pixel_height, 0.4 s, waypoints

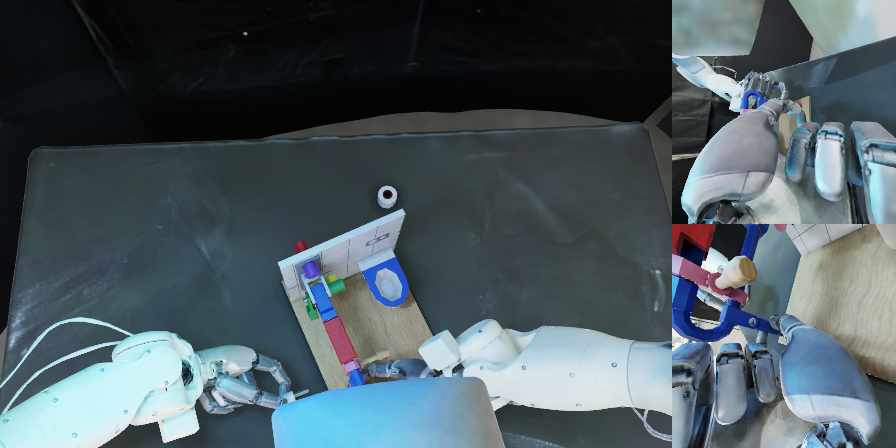R 29 966 73, -90 24 36, 37 3 93, 13, tips -38 -85 194, -36 -104 194, -20 -77 98, -1 -80 91, 17 -86 81. L -77 942 51, 76 37 -53, -7 86 50, 13, tips -42 87 192, -42 108 192, -20 75 101, 1 78 94, 18 84 83. Camera 1037, 0 94 33, 100 0 0

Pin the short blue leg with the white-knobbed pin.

R355385071500500500487t500500500i500500500m500500500r500500500 L322398104488503493487i500500500r500500500
